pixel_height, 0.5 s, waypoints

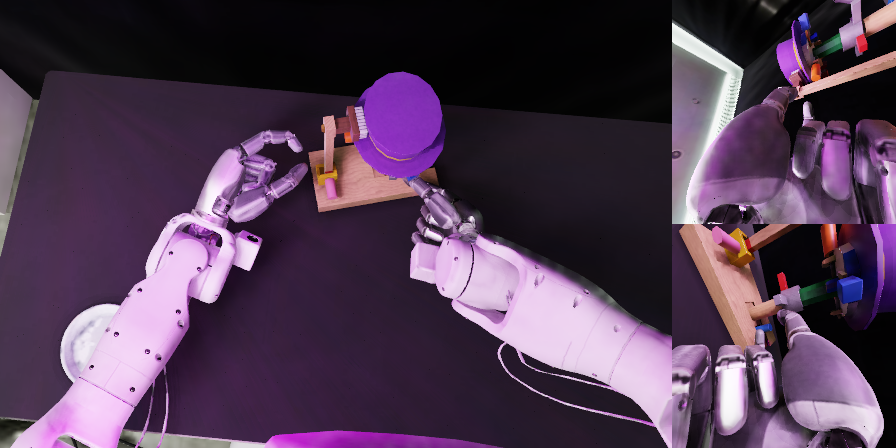R 118 875 299, -72 21 66, -37 -92 -11, 35, tips -49 -73 200, -45 -118 200, -24 -78 97, -4 -79 90, 16 -86 80. L -51 764 299, 97 -8 23, -21 17 96, 21, tips -42 85 193, -41 114 193, -24 82 99, -5 83 92, 16 87 82. Camera 953, 0 97 26, 100 0 0

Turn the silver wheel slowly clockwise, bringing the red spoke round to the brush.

R414185079500500500502t500500500i500501500 L299158189500500500502t500501500i500499500m500500500r500500500
